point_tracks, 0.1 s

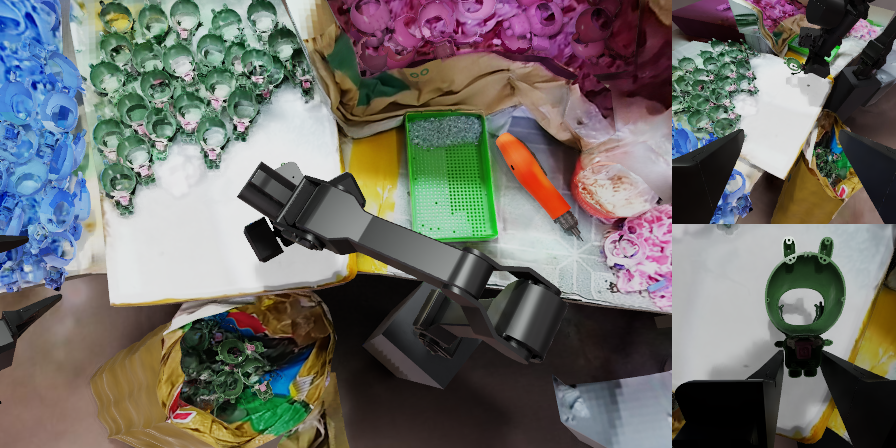R -58 -17 840, -16 -9 98, 87 -48 10, 29. L -372 58 620, 63 -27 73, 59 77 -22, 86. Camera 905, 0 -26 -96
0: (309.2, 219.9, 0.723)
1: (288.5, 221.1, 0.838)
2: (314.2, 207.1, 0.843)
10: (-86.4, 309.5, 0.533)
11: (54.4, 305.8, 0.608)
12: (15.0, 237.4, 0.632)

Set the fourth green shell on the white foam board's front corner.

0: (329.3, 231.4, 0.733)
1: (313.9, 227.1, 0.851)
2: (324.2, 221.3, 0.852)
10: (-86.3, 309.5, 0.533)
11: (54.5, 305.6, 0.608)
12: (15.1, 237.3, 0.632)
